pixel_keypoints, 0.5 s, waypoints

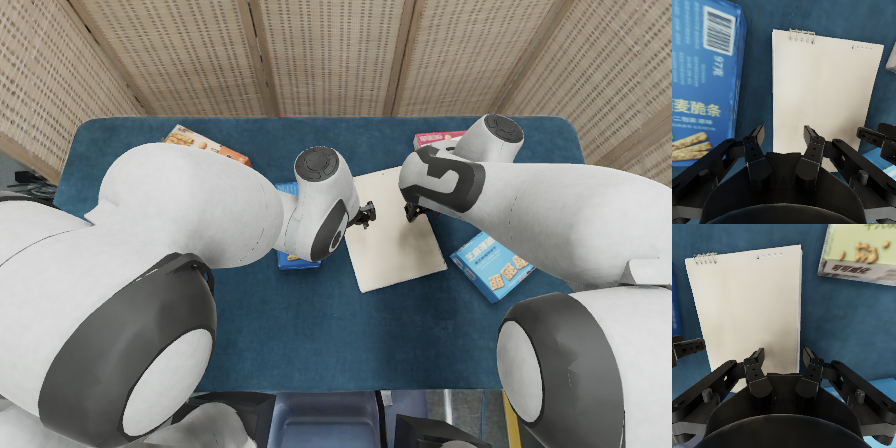R 211 -23 893, -18 41 90, 95 -17 27, 62. L 32 12 875, 19 32 93, 94 -33 -8, 62. Camera 873, 1 -35 -94

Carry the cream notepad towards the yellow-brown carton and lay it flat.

R607450533568488527599480531 L507485529532500525497518527
